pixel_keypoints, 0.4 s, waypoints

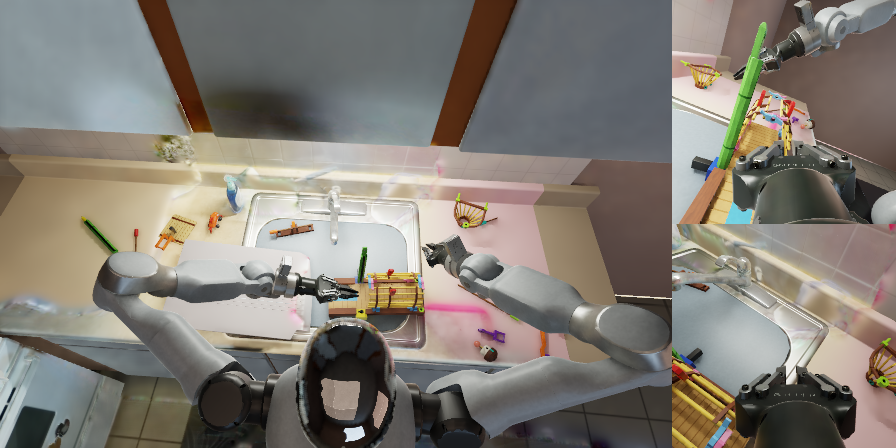R 280 71 1233, -24 -18 96, 85 -51 12, 14. L 58 207 1166, 97 18 19, 5 60 -80, 13. Camera 1228, 1 -52 -85

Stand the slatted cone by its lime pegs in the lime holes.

R617556523596536520604531518 L480595501520611497519595503
